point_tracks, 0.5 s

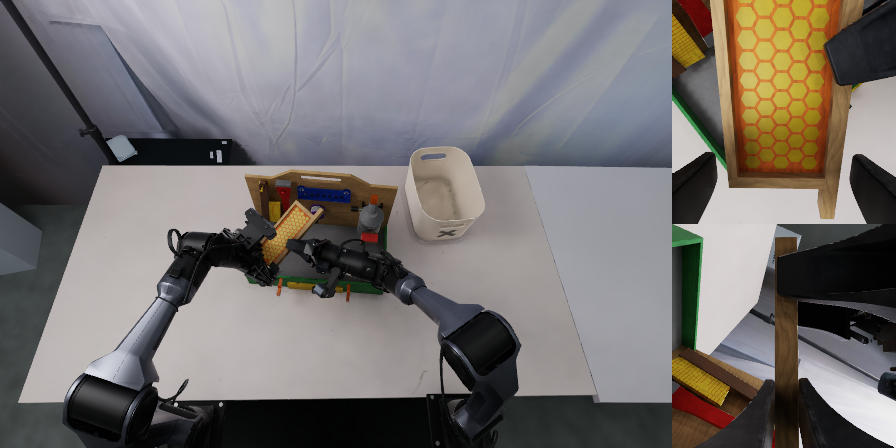R -95 49 840, -91 -25 32, -28 -18 -94, 14. L -167 80 846, 28 17 94, 71 63 -32, 87. Camera 988, 2 -48 -88
0: (342.8, 260.6, 0.802)
1: (297.1, 246.6, 0.856)
2: (291.3, 244.7, 0.824)
10: (234.9, 253.6, 0.733)
11: (278.4, 274.6, 0.829)
12: (248.4, 243.7, 0.864)

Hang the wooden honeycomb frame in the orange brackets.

0: (342.1, 272.8, 0.781)
1: (298.9, 256.0, 0.846)
2: (293.2, 252.8, 0.820)
10: (214.5, 252.9, 0.689)
11: (263.2, 274.1, 0.786)
12: (230.3, 242.6, 0.820)
